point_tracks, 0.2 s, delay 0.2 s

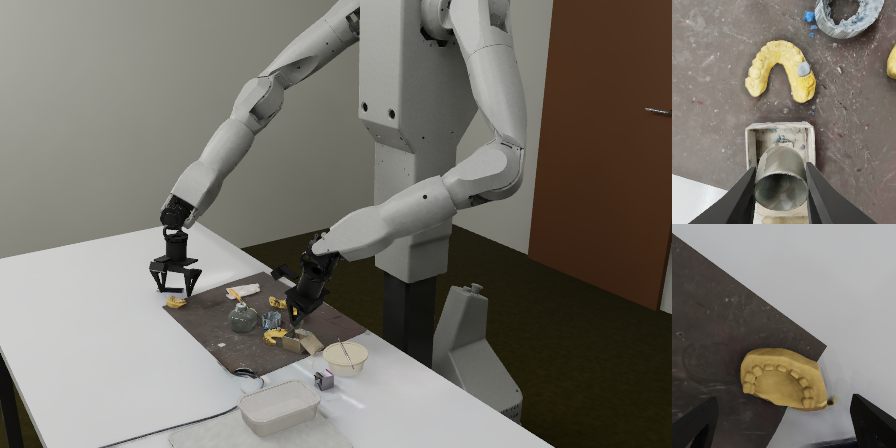R -448 185 1993, -6 98 19, -95 -11 30, 81. L -95 235 1759, -31 80 51, 56 -28 78, 30. Base. Head 0 57. Camera 901, 0 -94 -34
0: (176.3, 248.6, 1.970)
1: (191.7, 292.9, 1.978)
2: (159.9, 287.8, 2.008)
10: (311.9, 282.2, 1.698)
11: (303.3, 315.2, 1.778)
12: (291.3, 323.0, 1.740)
base: (0.000, 0.000, 0.000)
head: (0.000, 0.999)

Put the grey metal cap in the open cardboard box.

0: (175.3, 248.9, 1.971)
1: (190.4, 293.4, 1.976)
2: (158.3, 288.4, 2.006)
10: (311.4, 283.7, 1.698)
11: (301.6, 317.5, 1.775)
12: (292.3, 323.5, 1.745)
head: (0.000, 1.002)
